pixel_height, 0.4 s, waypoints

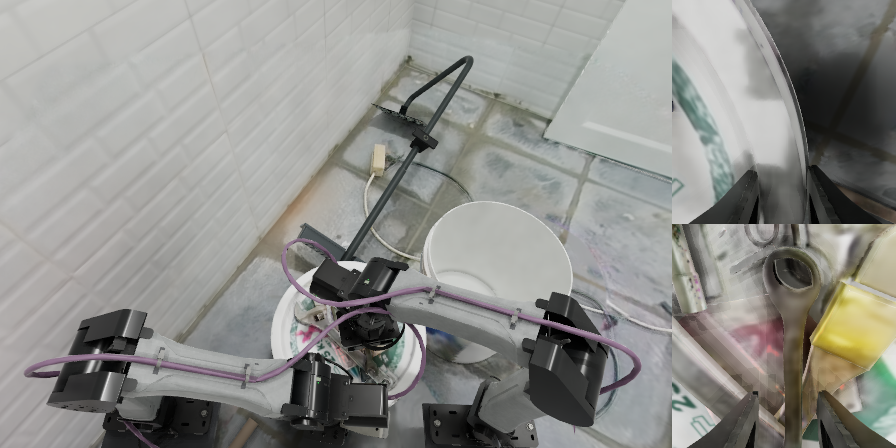R 67 768 238, 1 100 2, 98 -1 19, 30. L 15 788 116, 18 98 9, -17 13 -98, 24. Camera 1077, 1 84 55, 100 -2 0

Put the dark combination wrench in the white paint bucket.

R367342302498500497499 L337409289500500500476
